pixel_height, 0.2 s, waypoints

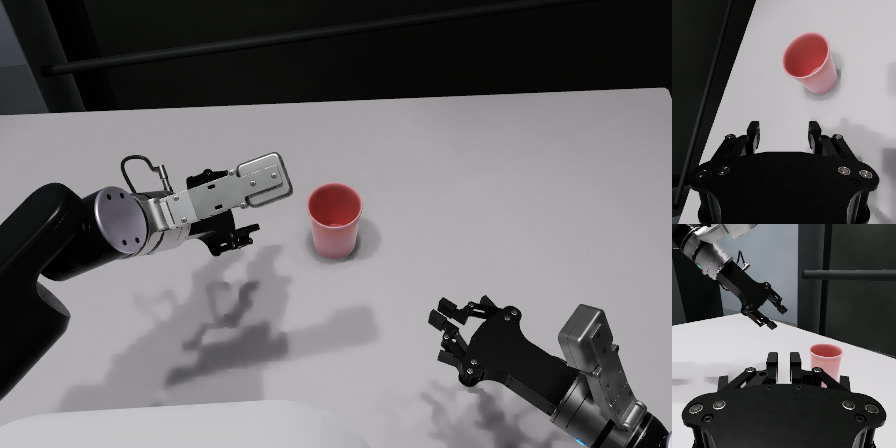R 109 752 387, -79 1 62, 62 2 79, 10. L -109 775 533, 41 70 58, 33 48 -81, 44. Camera 918, 0 83 55, 100 0 0

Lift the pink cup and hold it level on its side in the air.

R450333172500491499490 L266205143494511515494
